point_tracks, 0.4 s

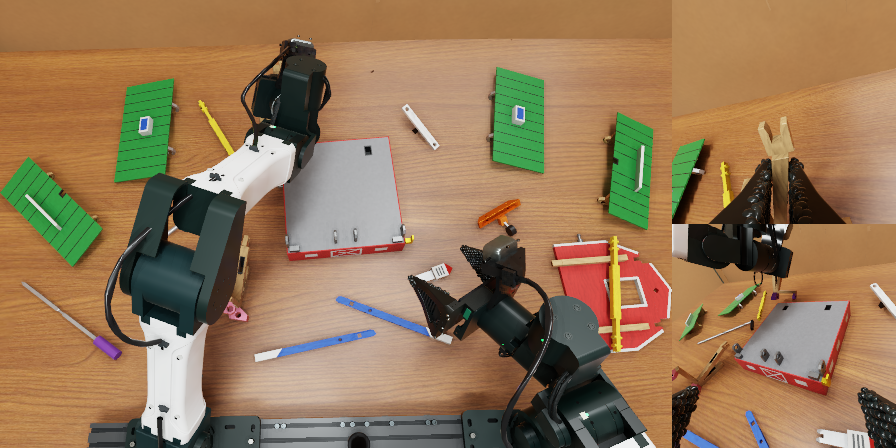R 150 60 632, -60 -58 55, 80 -36 49, 98. L -106 -256 802, -29 -65 70, 91 3 41, 9. Camera 789, 0 -35 -94
0: (512.6, 327.5, 0.567)
1: (412.9, 284.8, 0.604)
2: (470.3, 250.3, 0.661)
10: (291.3, 112.1, 0.718)
11: (284.1, 81.6, 0.808)
12: (268.1, 78.8, 0.796)

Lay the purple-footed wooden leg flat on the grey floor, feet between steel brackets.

0: (481.4, 325.8, 0.557)
1: (373.9, 309.0, 0.579)
2: (418.8, 268.3, 0.661)
10: (284.9, 89.3, 0.657)
11: (286.7, 73.8, 0.762)
12: (274.9, 71.5, 0.757)
